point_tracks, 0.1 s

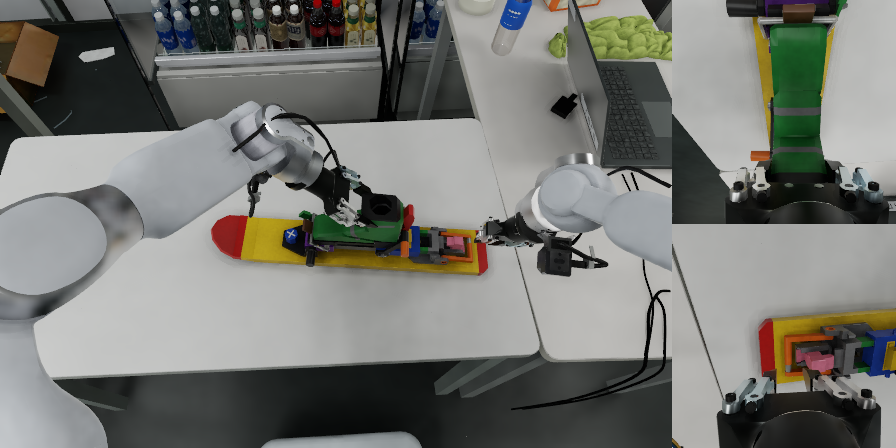R 295 35 895, -14 20 97, -98 -14 -12, 29. L 71 -22 847, 71 36 61, 6 -89 45, 54. Camera 896, 0 -47 -88
0: (515.9, 230.1, 0.779)
1: (495.5, 243.2, 0.898)
2: (472.2, 239.8, 0.892)
10: (328.0, 186.1, 0.774)
11: (374.1, 195.5, 0.864)
12: (373.1, 230.0, 0.830)

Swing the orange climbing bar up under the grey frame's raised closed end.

0: (513.7, 232.8, 0.788)
1: (493.0, 245.8, 0.907)
2: (470.4, 242.5, 0.901)
10: (328.6, 187.0, 0.775)
11: (374.5, 199.9, 0.861)
12: (373.7, 227.3, 0.835)
